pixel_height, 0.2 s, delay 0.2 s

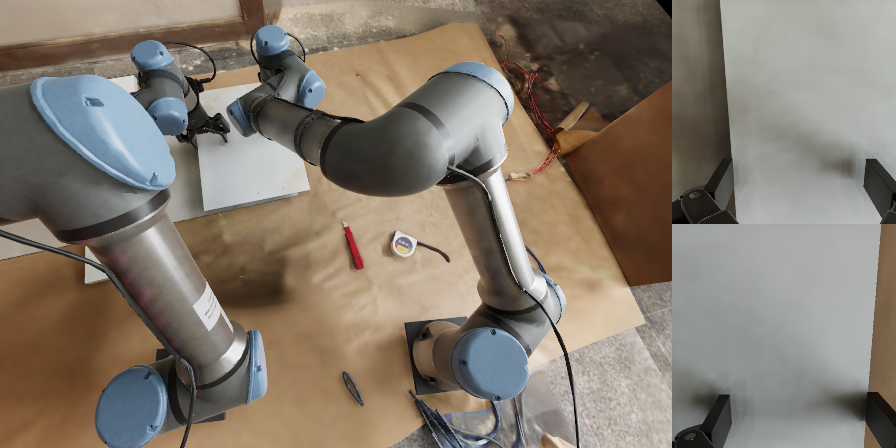R -142 771 602, -6 100 -2, 97 6 24, 87. L -359 770 547, 6 100 1, 97 -6 24, 88. Camera 807, 4 94 35, 100 -4 0

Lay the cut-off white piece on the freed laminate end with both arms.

R270135022500499501501 L202148020501499499499
